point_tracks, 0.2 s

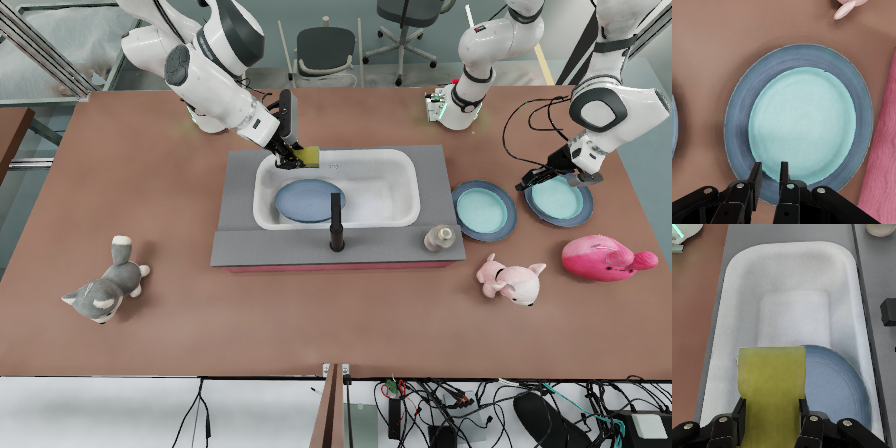R -98 -187 732, 50 24 83, 5 95 -30, 44. L 634 -127 890, -33 45 83, -90 10 -42, 20. Camera 937, -2 -34 -94
0: (270.9, 135.1, 0.632)
1: (301.0, 147.5, 0.741)
2: (301.2, 167.4, 0.722)
10: (558.1, 164.4, 0.790)
11: (517.9, 187.0, 0.881)
12: (524.9, 186.5, 0.898)

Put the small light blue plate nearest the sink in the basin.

0: (270.8, 135.0, 0.632)
1: (301.0, 153.4, 0.736)
2: (301.1, 161.1, 0.728)
10: (563.4, 166.5, 0.793)
11: (523.1, 188.4, 0.887)
12: (530.0, 187.4, 0.903)
